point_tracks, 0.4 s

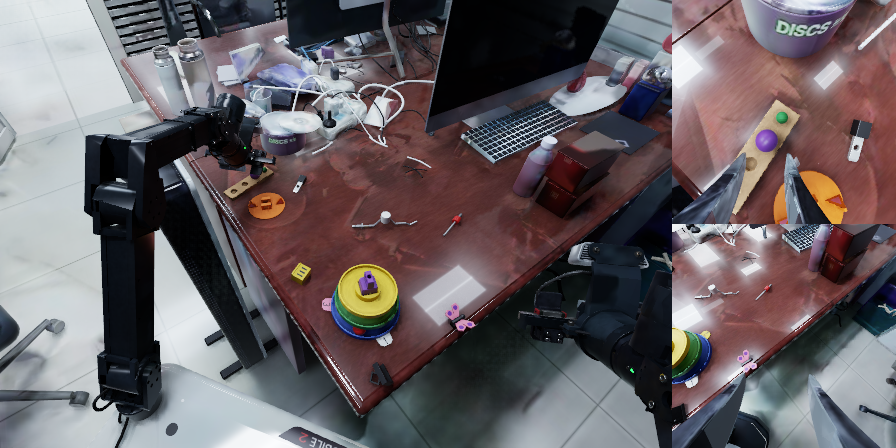R 312 112 494, 9 -15 99, 99 10 -7, 57. L -217 -139 915, 10 20 97, 98 17 -14, 38. Camera 654, 0 -66 -75
0: (623.4, 347.8, 0.376)
1: (533.4, 302.1, 0.497)
2: (591.3, 308.5, 0.491)
10: (233.0, 150.7, 0.798)
11: (261.6, 171.2, 0.911)
12: (240.3, 168.0, 0.918)

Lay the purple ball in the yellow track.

0: (623.5, 347.6, 0.376)
1: (533.4, 302.0, 0.497)
2: (591.4, 308.3, 0.491)
10: (235.6, 154.3, 0.818)
11: (263.5, 174.1, 0.931)
12: (242.3, 170.8, 0.939)
